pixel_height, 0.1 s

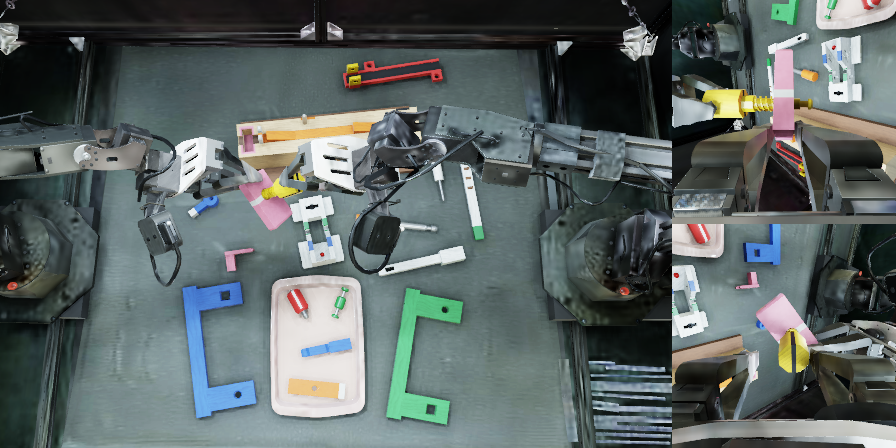R -37 737 246, -70 72 -4, -71 -70 -13, 45. L -108 766 259, 79 62 -1, -62 79 0, 16. Camera 993, 1 97 25, 100 -1 0

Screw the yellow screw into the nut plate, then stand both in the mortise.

R295182258500499502501 L250180227500500500484
